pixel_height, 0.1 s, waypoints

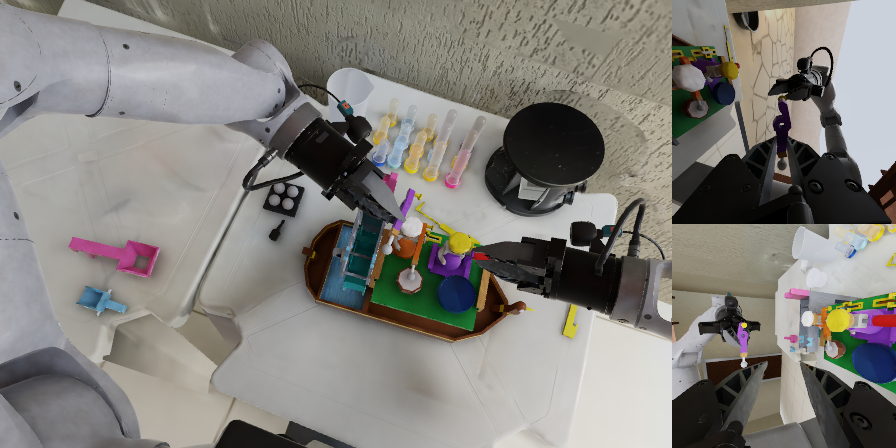R 193 577 197, -87 36 34, 34 93 -10, 37. L 72 533 229, 74 29 -61, 28 -95 -12, 10. Camera 897, 0 92 39, 100 0 0

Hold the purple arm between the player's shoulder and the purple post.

R480254324500501508498 L408219383497500493490
